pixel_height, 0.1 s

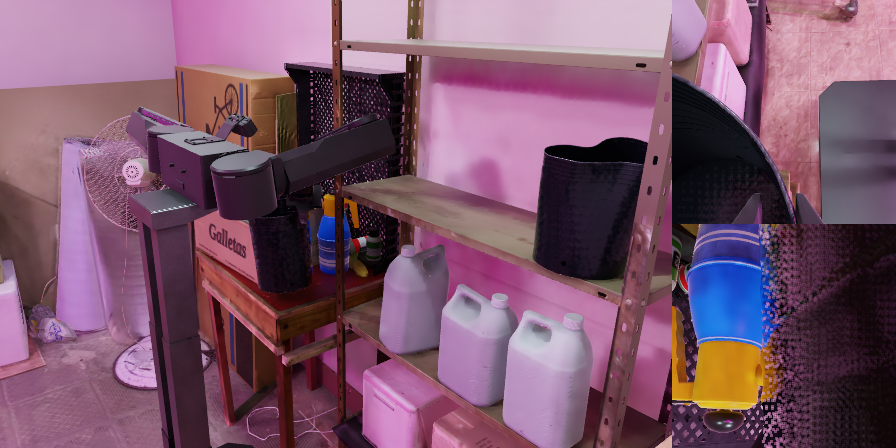R -88 551 1662, 7 66 74, -100 4 6, 8. L -233 555 1559, 51 69 -52, -78 12 -61, 13. Camera 848, 0 34 94, 100 0 0

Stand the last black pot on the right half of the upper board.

R308207297501500500492 L256220293500500500527
